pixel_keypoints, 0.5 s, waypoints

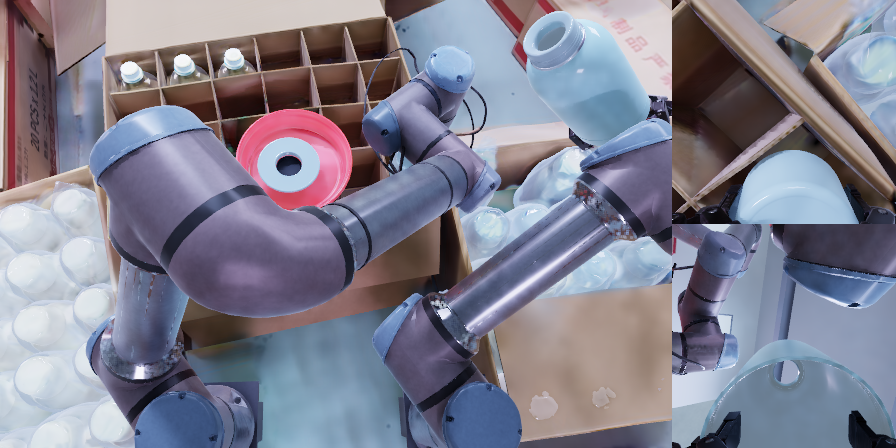R 453 -202 779, -71 -37 -60, 68 -15 -72, 85. L 162 -127 993, -5 37 93, 83 53 -16, 82. Camera 1291, 1 -36 -93

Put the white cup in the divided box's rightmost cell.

R789374500731339502803305497 L584377525593440522551402523
